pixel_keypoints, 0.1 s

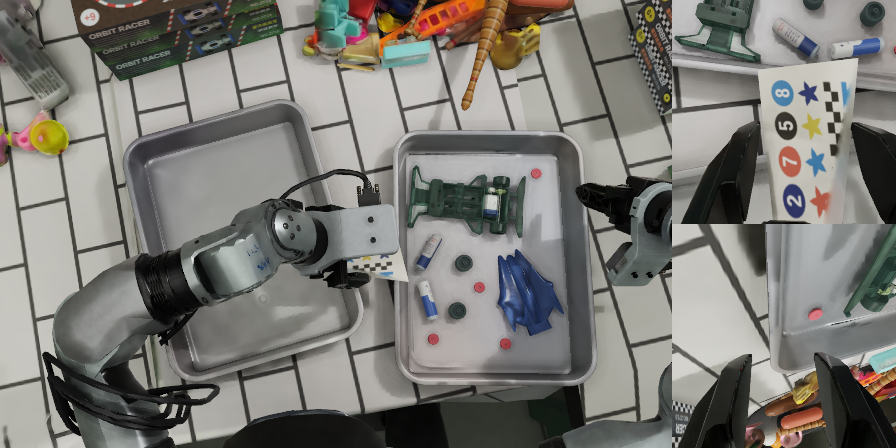R 314 -40 733, -26 -27 93, -96 -6 -29, 34. L 30 33 703, 55 14 82, 8 97 -22, 55. Camera 779, 0 -18 -98

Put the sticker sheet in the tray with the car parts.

R835489500777454500740449500 L477520495539592493539501491
